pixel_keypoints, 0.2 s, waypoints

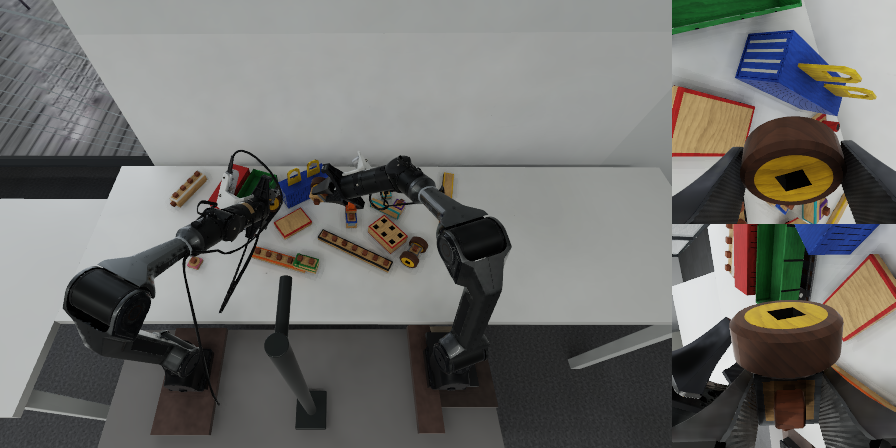R -36 -76 892, -82 15 56, 55 50 67, 31. L -165 -55 916, 32 -25 91, 31 -88 -35, 51. Camera 889, 0 -54 -84

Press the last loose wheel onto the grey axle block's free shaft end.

R529438494484446499488454475 L418483481448451477445465468
